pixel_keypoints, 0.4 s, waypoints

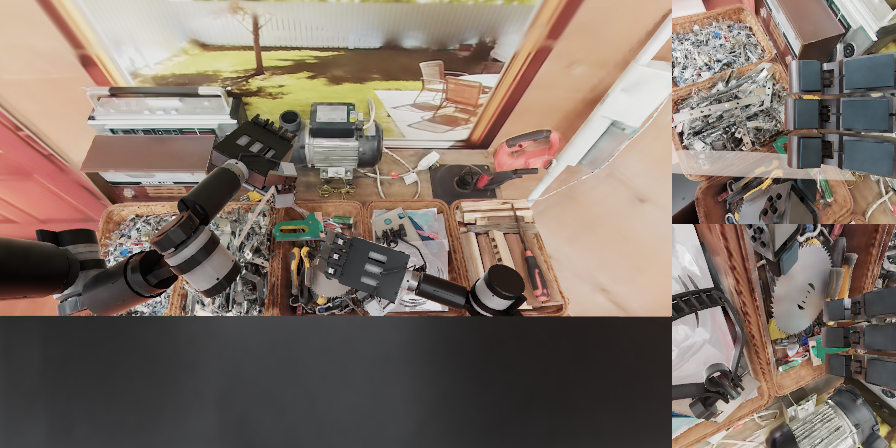R 34 122 780, 6 11 99, 55 83 -12, 60, tips -113 -58 135, -121 -126 136, -96 -146 136, -73 -166 129. L -138 -64 696, -27 66 70, -34 -75 57, 0, tips -113 77 120, -78 72 104, -55 89 105, -34 108 99. Base. Head 0 63. Camera 864, 1 -45 -89

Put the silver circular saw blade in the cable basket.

R507582505501559504517596505t500499499i500500500m499499500r500500500 L445389500436451503438463497t500500500i500500500m500500500r500500500 B500500500 E500499
